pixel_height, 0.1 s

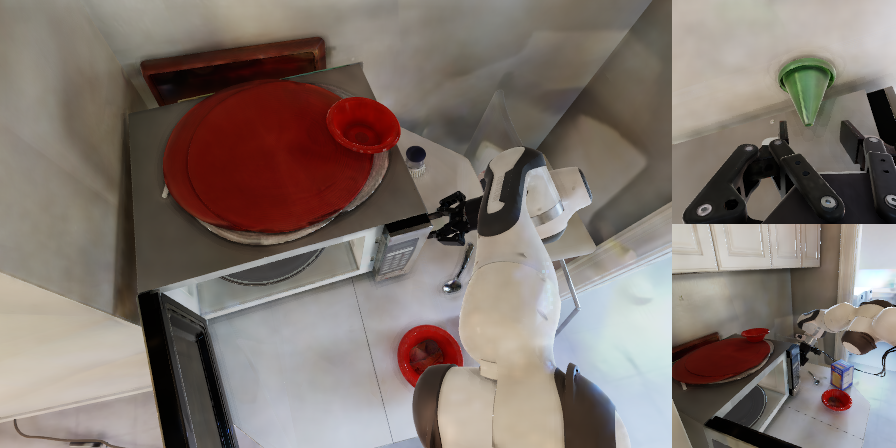R 237 825 411, -67 74 11, -17 -1 -99, 52. Camera 923, 0 89 45, 100 0 0

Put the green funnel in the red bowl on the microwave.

R420229074501491499499
